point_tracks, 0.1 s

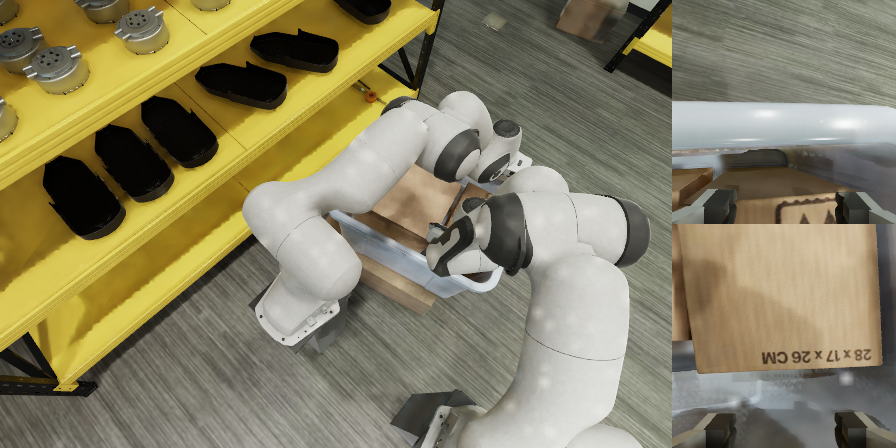R 367 101 1149, 9 51 86, 82 45 -35, 56. L 534 -149 1258, 27 39 88, 82 40 -42, 54. Camera 1377, 0 -42 -91
0: (463.6, 238.3, 1.047)
1: (444.4, 250.9, 1.163)
2: (467.6, 262.8, 1.136)
10: (499.4, 160.4, 1.152)
11: (506.2, 183.5, 1.243)
12: (484.3, 175.9, 1.274)

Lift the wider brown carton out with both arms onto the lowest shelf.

0: (462.3, 238.8, 1.052)
1: (444.2, 250.9, 1.169)
2: (467.5, 262.4, 1.142)
10: (497.8, 160.7, 1.163)
11: (504.8, 183.3, 1.254)
12: (482.4, 175.5, 1.286)
